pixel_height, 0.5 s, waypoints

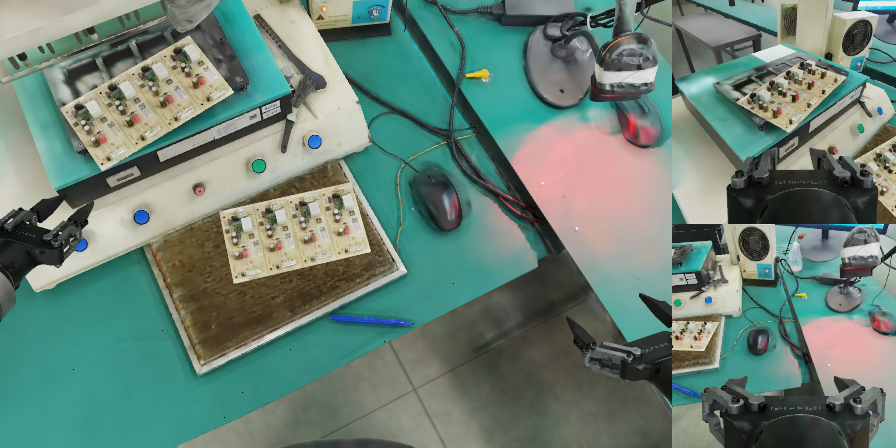R 344 840 212, -27 60 75, 95 4 30, 102. L -347 820 347, 23 58 78, 96 -1 -27, 40. Camera 1037, 0 93 36, 100 0 0

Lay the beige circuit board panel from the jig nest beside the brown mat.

L151111213499496501485
